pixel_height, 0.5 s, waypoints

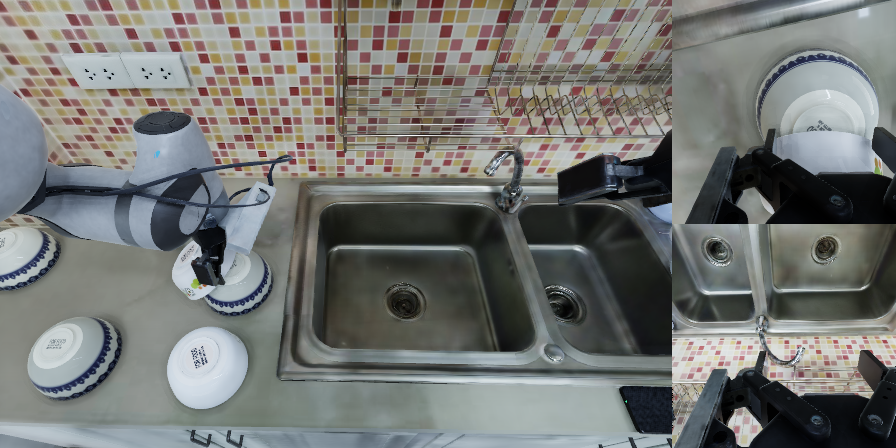R 291 303 269, 2 87 49, -100 0 4, 88. L -229 614 383, -1 100 0, -20 0 -98, 88. Camera 695, -2 79 62, 100 2 0

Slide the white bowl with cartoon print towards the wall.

L221263078500501499500
